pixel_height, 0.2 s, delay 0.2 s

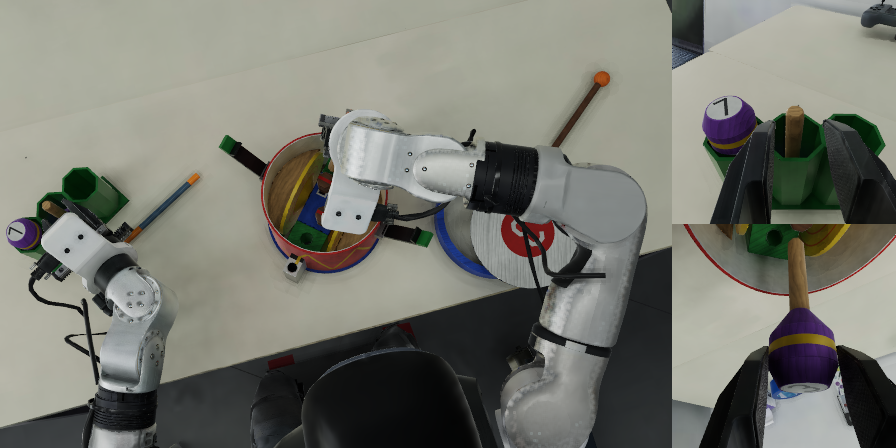R 16 727 264, -13 89 43, -97 -20 12, 36. L -326 812 193, -70 27 66, 68 -1 73, 27. Camera 932, 0 98 22, 100 0 0

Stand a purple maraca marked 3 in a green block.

R342137193510508477464 L060217118499499502501
